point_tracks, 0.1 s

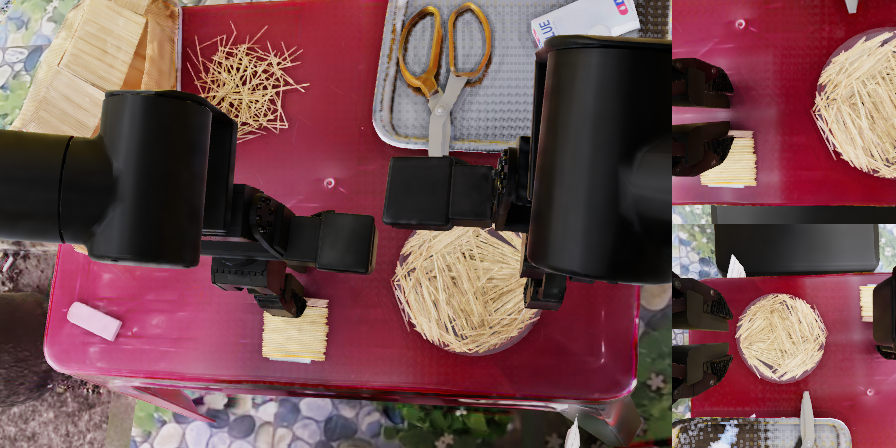R 180 37 777, 10 26 96, 12 -96 25, 14. L -40 56 925, 26 26 93, -13 96 -24, 15. Camera 875, -26 -27 -93
0: (559.1, 230.3, 0.662)
1: (538.8, 284.1, 0.773)
2: (541.3, 247.0, 0.781)
10: (258.5, 251.0, 0.813)
11: (295.8, 294.0, 0.920)
12: (300.3, 261.5, 0.929)

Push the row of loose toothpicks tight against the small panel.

0: (559.2, 230.1, 0.662)
1: (538.9, 284.1, 0.773)
2: (541.4, 246.7, 0.782)
10: (257.7, 259.5, 0.812)
11: (294.9, 302.7, 0.919)
12: (299.5, 270.3, 0.927)
